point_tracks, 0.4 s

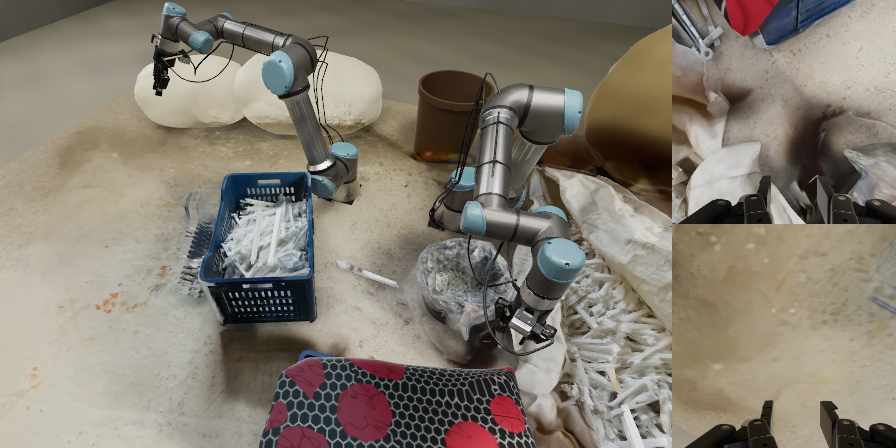R -707 -529 1433, -47 71 53, 47 70 -53, 42. L 446 276 910, 5 69 72, -74 -46 49, 42. Camera 1066, 0 -69 -72
0: (163.9, 61.5, 1.370)
1: (155.7, 86.3, 1.450)
2: (159.1, 94.3, 1.417)
10: (529.8, 309.0, 0.824)
11: (501.9, 326.6, 0.925)
12: (526.0, 341.7, 0.895)

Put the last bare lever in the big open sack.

0: (163.9, 61.5, 1.370)
1: (155.7, 86.3, 1.450)
2: (159.0, 94.2, 1.417)
10: (448.4, 294.0, 0.909)
11: (433.4, 309.8, 1.015)
12: (447.1, 328.0, 0.974)
